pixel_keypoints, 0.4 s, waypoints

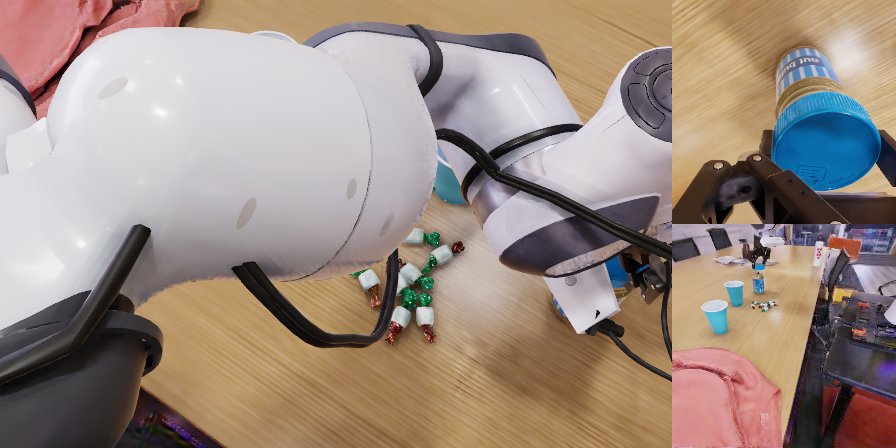R 279 27 825, 20 32 93, -43 -82 38, 72. Camera 921, 0 -42 -91

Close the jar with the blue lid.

R801481501797577509767512491
